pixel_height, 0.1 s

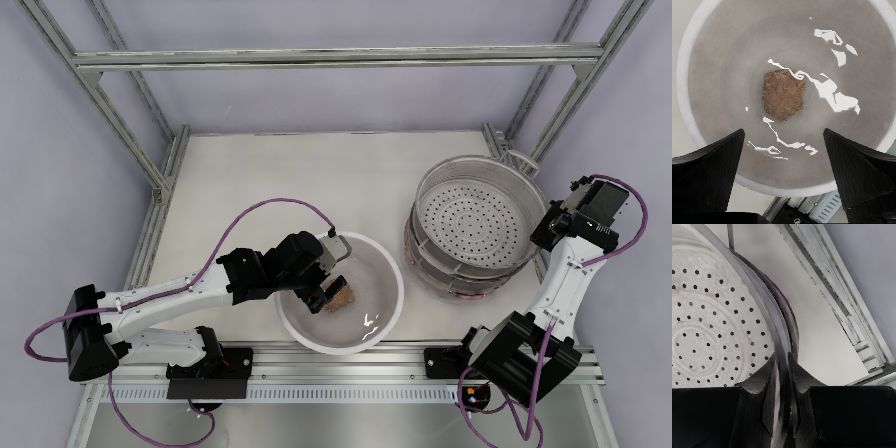R 441 748 403, 21 77 60, 85 15 -50, 9. L -53 794 317, 54 76 36, 56 0 -83, 84. Camera 953, -2 86 51, 100 2 0

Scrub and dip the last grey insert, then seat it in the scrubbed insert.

R537238208501500499491 L320282159500500500501
